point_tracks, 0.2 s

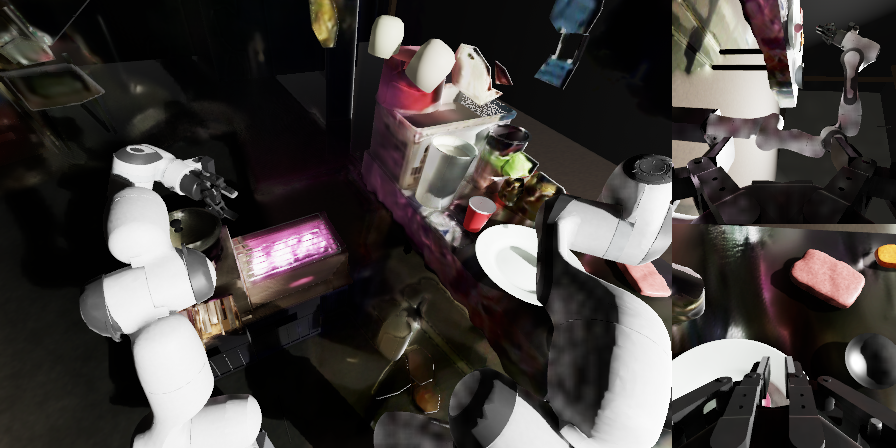R 647 51 747, 43 43 79, 45 66 -60, 15. L -281 -49 841, 88 46 -14, 21 -63 -75, 85. Camera 1114, 3 -70 -71
0: (613.5, 223.8, 0.652)
1: (592.5, 239.8, 0.758)
2: (606.2, 249.7, 0.737)
10: (199.1, 187.0, 0.857)
11: (233.6, 192.9, 0.801)
12: (235.1, 218.4, 0.880)

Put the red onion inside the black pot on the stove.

0: (588.2, 219.6, 0.679)
1: (569.1, 234.5, 0.791)
2: (592.6, 257.1, 0.741)
10: (199.2, 186.9, 0.857)
11: (233.6, 192.9, 0.801)
12: (235.1, 218.4, 0.880)
